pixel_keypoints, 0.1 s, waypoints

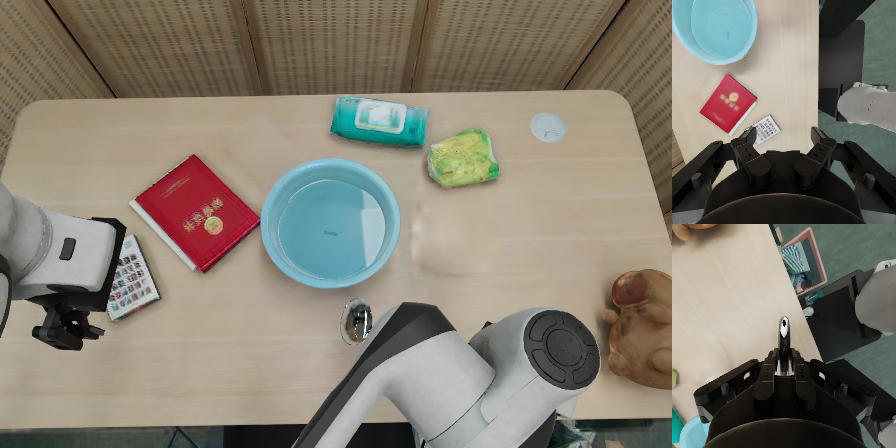R 203 225 708, 2 36 93, -40 86 -32, 19. L -298 92 595, 2 39 92, -6 92 -39, 85. Camera 884, -1 -36 -93

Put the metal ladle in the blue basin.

R649646522629656514628674522
